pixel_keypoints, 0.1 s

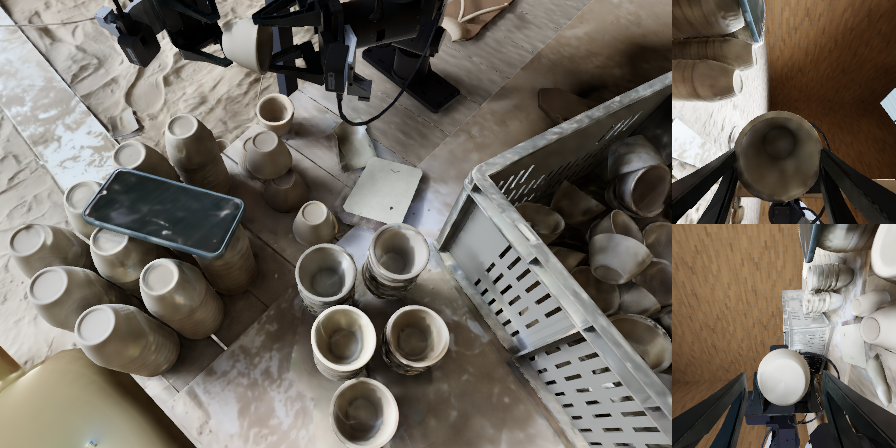R -152 -237 531, 65 68 -33, 1 42 91, 66. L -84 -227 526, -96 25 -12, -1 -44 -90, 67. Camera 574, 0 -45 -89

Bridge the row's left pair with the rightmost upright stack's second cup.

R343154498383180501399260493 L524203500428188504438269496
